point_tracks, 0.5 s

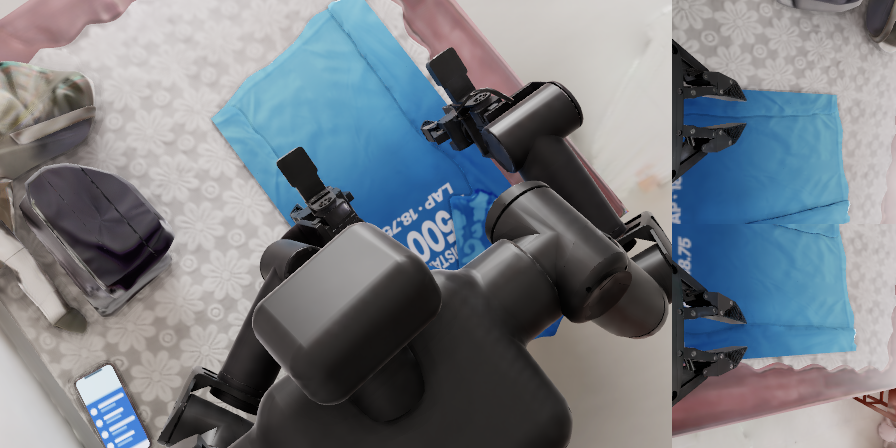R 182 -182 1471, -21 -15 97, 81 -57 9, 36. L -43 -34 1452, -22 -16 96, 81 -58 8, 35. Camera 1505, 0 -16 -99
0: (464.0, 122.4, 1.355)
1: (426.5, 129.2, 1.468)
2: (452.0, 111.5, 1.474)
10: (325.3, 214.8, 1.336)
11: (324.0, 195.2, 1.454)
12: (298.3, 213.4, 1.449)

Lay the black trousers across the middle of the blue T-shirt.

0: (464.2, 123.4, 1.356)
1: (426.7, 130.4, 1.469)
2: (452.1, 112.6, 1.474)
10: (324.0, 215.7, 1.336)
11: (322.8, 196.1, 1.454)
12: (296.8, 214.6, 1.450)
